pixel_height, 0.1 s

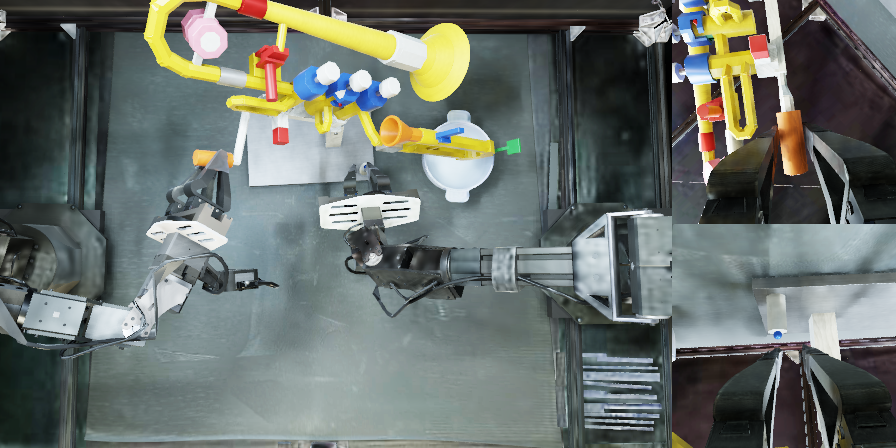R 56 790 153, -7 71 70, -100 -3 -7, 14. L -138 599 126, 34 32 89, -63 77 -4, 18. Camera 857, 2 100 8, 100 -2 0

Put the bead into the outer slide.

R366169054500502498499 L216161259500500500482
